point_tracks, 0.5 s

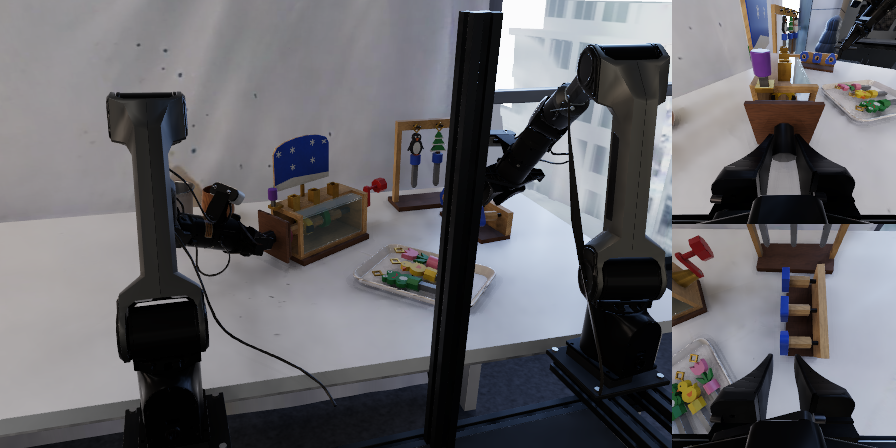R 325 -54 1186, -27 61 75, 93 -5 37, 27. L -145 31 1108, 66 13 74, 69 29 -67, 26. Camera 528, 0 -92 -40
0: (521.1, 158.2, 1.096)
1: (482.3, 198.4, 1.177)
2: (500.6, 197.6, 1.194)
10: (211.2, 232.4, 1.019)
11: (269.0, 243.4, 1.093)
12: (254.8, 236.2, 1.123)

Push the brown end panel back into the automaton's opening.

0: (521.0, 158.2, 1.096)
1: (482.1, 198.4, 1.177)
2: (500.6, 197.7, 1.195)
10: (217.7, 230.2, 1.028)
11: (270.5, 239.4, 1.110)
12: (264.3, 236.4, 1.123)
